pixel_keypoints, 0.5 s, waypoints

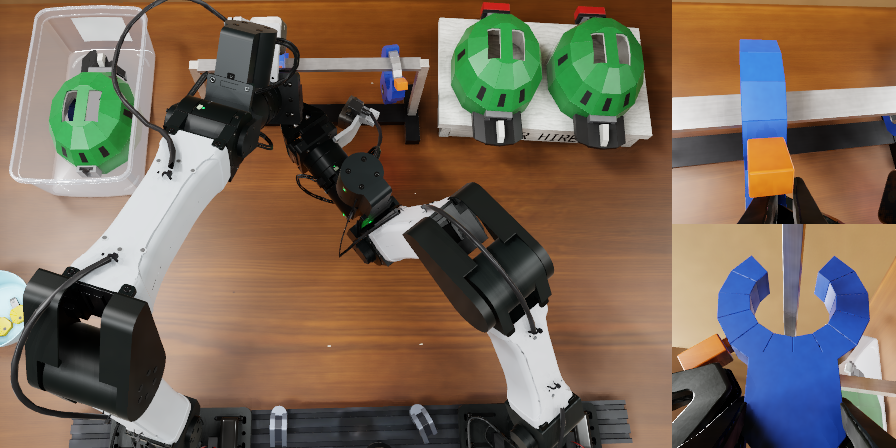R -79 -173 838, -61 -78 15, -1 20 98, 42. L -79 -194 802, 19 -41 89, 98 4 -19, 10. Camera 894, 0 -31 -95

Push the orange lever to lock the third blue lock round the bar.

R496418499446322524447330475 L410269479448246481428247481
